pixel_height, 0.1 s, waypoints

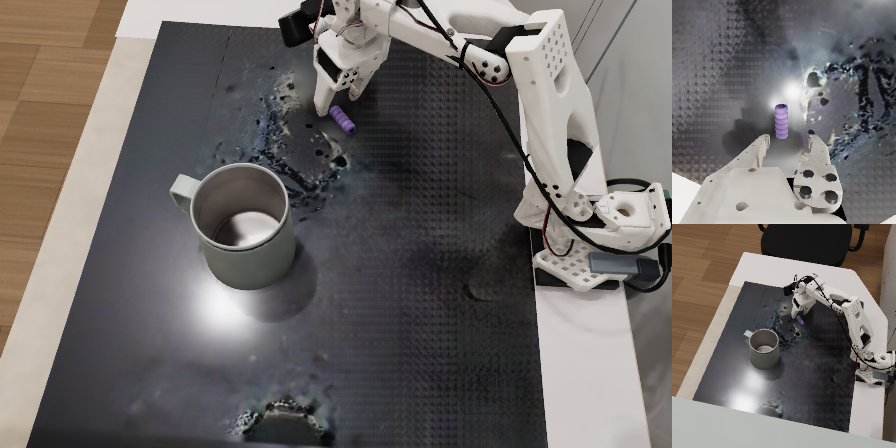R 7 480 398, -7 100 5, -83 -2 -56, 34. Camera 526, 0 89 45, 100 0 0

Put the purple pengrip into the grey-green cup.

R342108029498500498500
